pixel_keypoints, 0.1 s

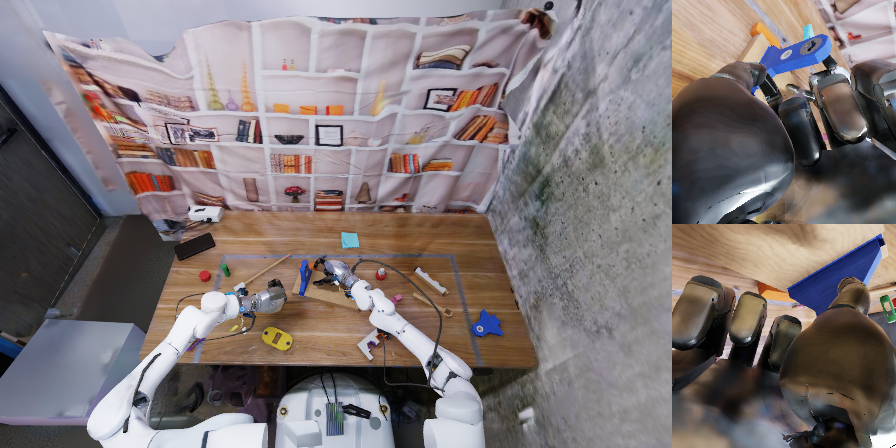R -79 210 1375, -85 28 44, -2 82 -57, 61, tips 38 -132 242, 39 -205 241, 36 -146 143, 59 -145 137, 72 -151 119. L -225 245 1249, -8 -31 95, 100 -7 6, 0, tips -34 172 214, -38 179 217, -21 159 126, 2 160 127, 18 171 111. Camera 1289, 2 -62 -78

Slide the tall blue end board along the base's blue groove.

R506571500481563501479594496t500500500i500500500m500500500 L432624487437597488432597488t500500500i500500500
